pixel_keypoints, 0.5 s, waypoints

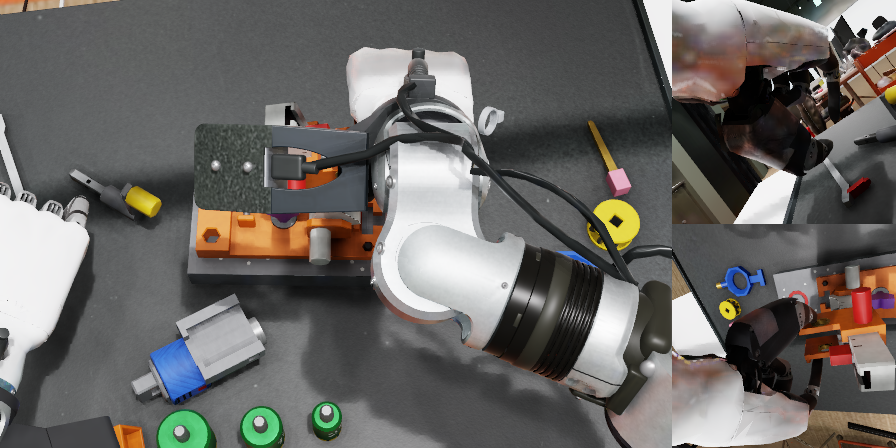R 18 -53 698, -15 37 92, 2 -92 38, 42, tips 11 76 185, 0 134 184, -11 82 116, -28 85 117, -46 87 119. L -224 15 762, -16 -22 96, -46 88 12, 25, tips 6 -84 183, -4 -125 180, -16 -83 118, -33 -83 117, -51 -87 118. Camera 769, 0 -39 -92

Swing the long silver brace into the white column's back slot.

R558263500524456498525331502t500501500i500500500 L217570526190553510225496523i500501500
